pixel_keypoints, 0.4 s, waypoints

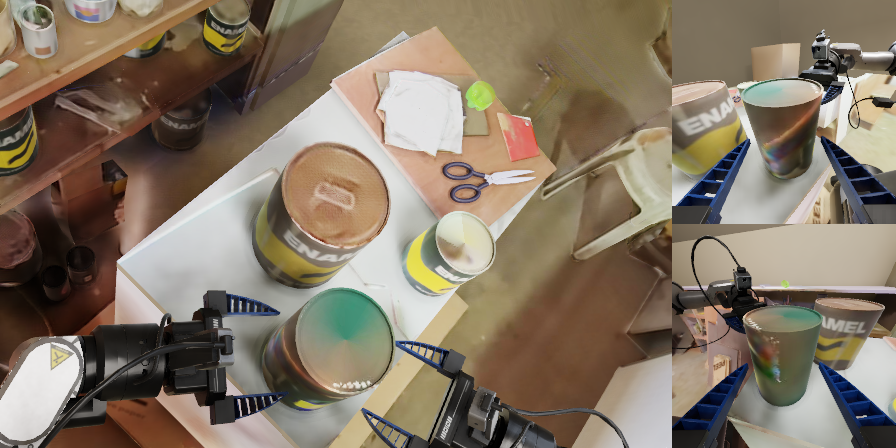R 69 217 863, -88 -47 7, 44 -76 47, 102. L -85 173 824, 87 6 49, 13 94 -33, 102. Camera 938, 31 -36 -88

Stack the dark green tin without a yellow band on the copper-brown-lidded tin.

R610782498514778498551664498 L367697513459759511450624511
